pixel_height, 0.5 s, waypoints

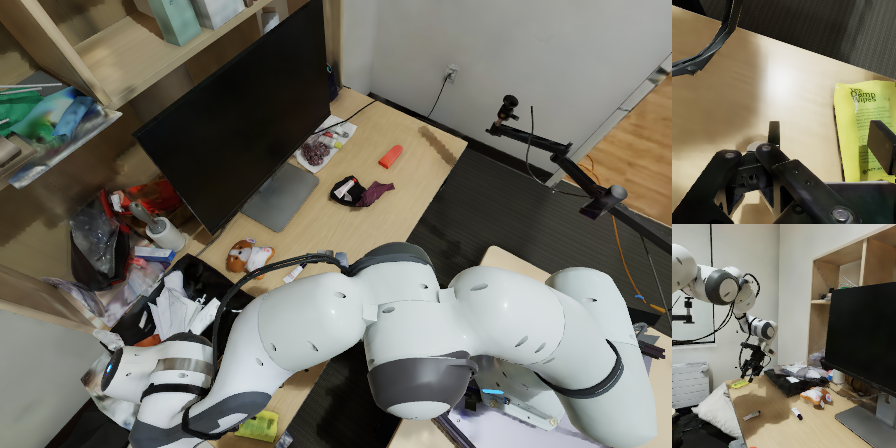R -187 871 -4, 55 82 -14, -23 -1 -97, 66. Camera 921, 0 88 47, 100 0 0

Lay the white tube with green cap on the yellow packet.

R316317053497522490483
